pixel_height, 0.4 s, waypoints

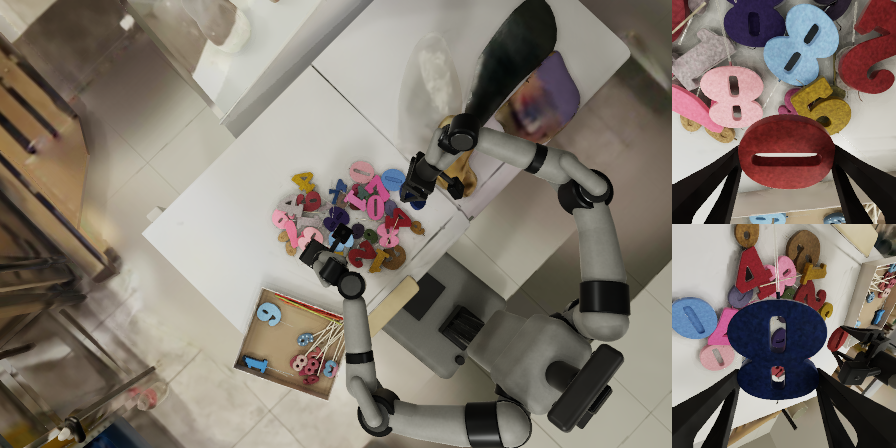R 190 1165 160, -36 85 -38, -31 -50 -81, 63. L -29 1273 -19, -3 100 6, 83 6 -56, 69. Camera 1366, 0 100 6, 100 0 0

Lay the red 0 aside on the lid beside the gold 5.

R407190201500500500459 L316275056500499501459
